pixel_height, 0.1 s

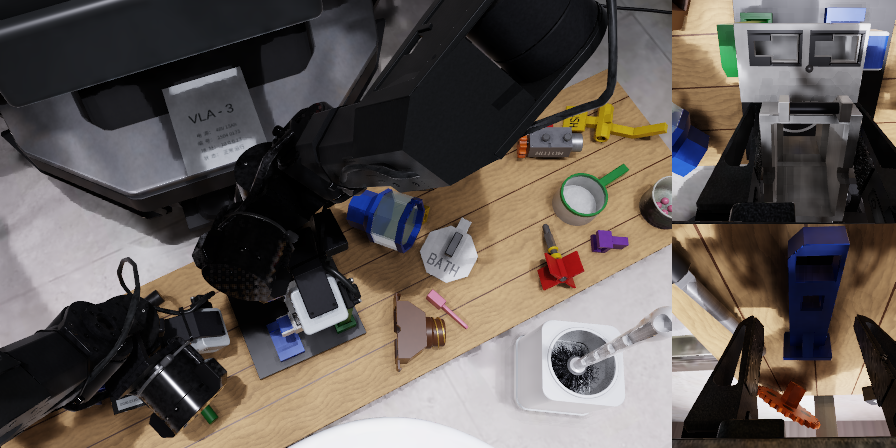R -235 737 98, -28 96 -7, 34 3 -94, 52. L -38 672 182, 10 96 -25, -91 -1 -40, 43. Camera 912, 0 94 35, 100 0 0

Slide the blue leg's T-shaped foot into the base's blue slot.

R129373166500500499499 L301283240500500500457
